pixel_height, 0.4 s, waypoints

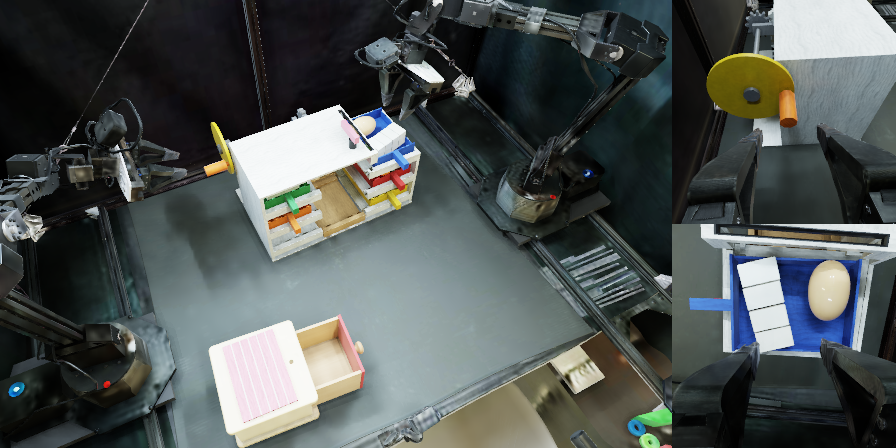R 121 649 778, -30 93 -21, -53 2 85, 47. L -310 670 640, 82 35 45, 48 1 -88, 45. Camera 889, 0 80 59, 100 0 0

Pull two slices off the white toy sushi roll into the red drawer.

R392128206499478500505 L177164219500500500501
